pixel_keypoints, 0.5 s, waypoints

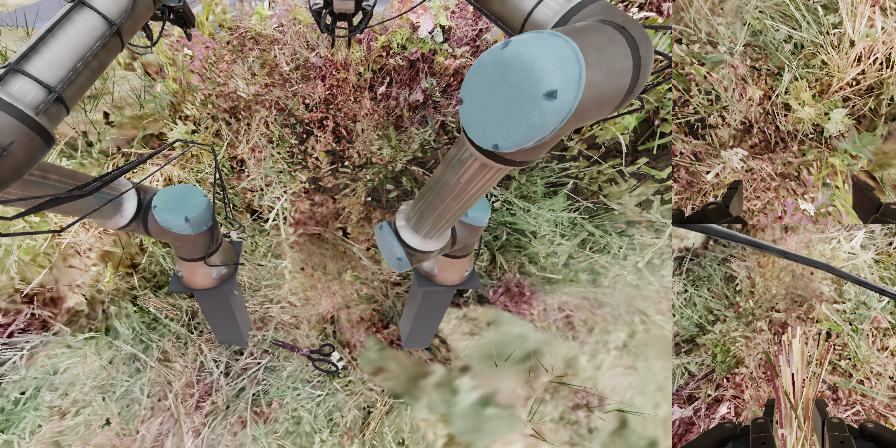R 13 -440 856, -2 39 92, -100 -2 -1, 34. L -403 -454 864, -4 23 97, -100 1 -4, 88. Camera 1429, 2 -68 -73

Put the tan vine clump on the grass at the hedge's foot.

R489330524495380520486379522
